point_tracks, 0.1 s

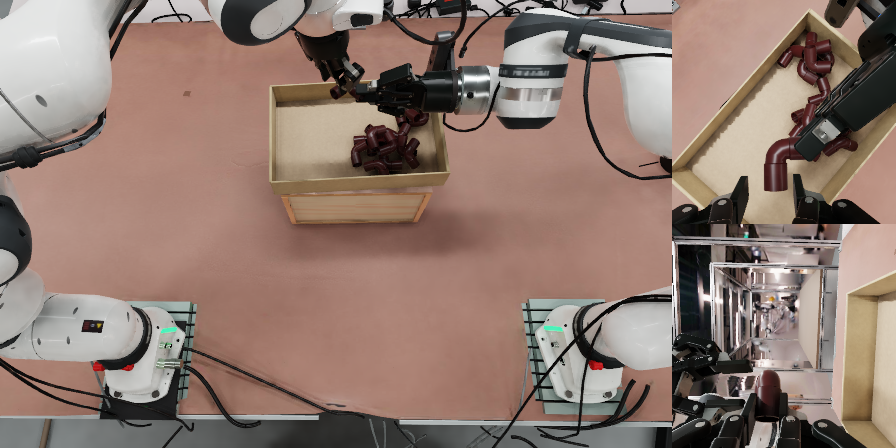R 50 -248 764, -100 0 4, 4 31 95, 23. L -1 -260 732, 13 21 97, 70 67 -24, 41. Camera 1047, -2 -32 -95
0: (425.9, 92.4, 0.759)
1: (362.5, 86.3, 0.743)
2: (361.9, 100.1, 0.784)
10: (325.3, 37.9, 0.616)
11: (347.1, 91.2, 0.725)
12: (323.6, 71.6, 0.740)

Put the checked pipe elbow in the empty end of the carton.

0: (425.2, 91.4, 0.760)
1: (361.9, 88.5, 0.753)
2: (361.4, 95.1, 0.772)
10: (325.4, 38.7, 0.617)
11: (347.1, 91.7, 0.726)
12: (323.7, 72.0, 0.741)
